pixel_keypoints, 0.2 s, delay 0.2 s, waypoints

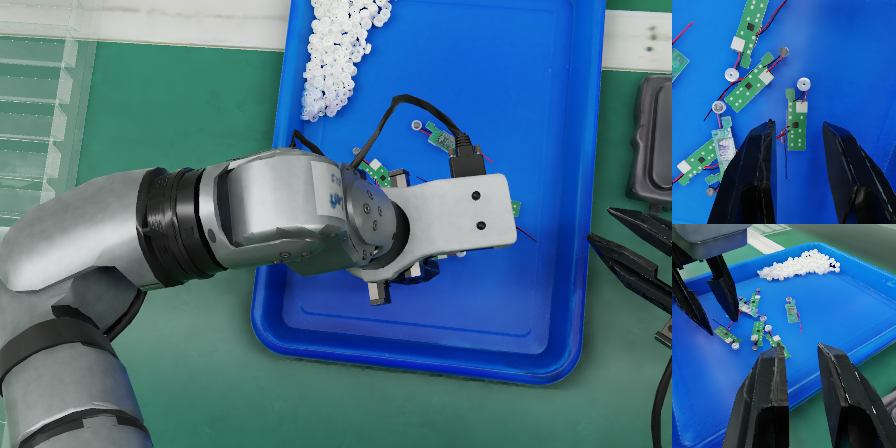R 192 5 622, -73 -53 43, 62 -78 11, 18. L 68 18 686, 43 12 89, 14 97 -20, 26. Camera 711, -8 -17 -98

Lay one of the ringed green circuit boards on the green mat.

R897657500760539500788483499 L530518529595580526587502524
